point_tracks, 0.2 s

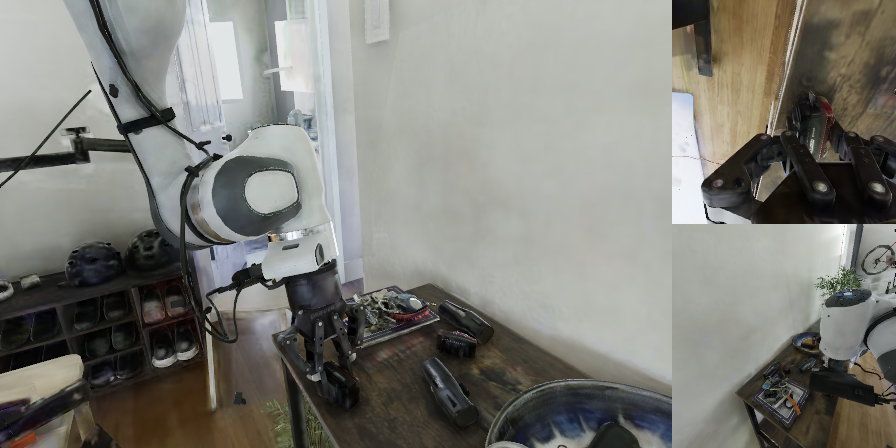R -1 214 548, 21 97 10, 80 -23 56, 38. Camera 404, -7 -95 -32
0: (316.0, 296.9, 0.536)
1: (317.7, 390.2, 0.532)
2: (351.3, 371.2, 0.565)

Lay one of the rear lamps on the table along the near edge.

0: (322.7, 297.9, 0.537)
1: (336.2, 384.3, 0.544)
2: (347.8, 377.6, 0.555)
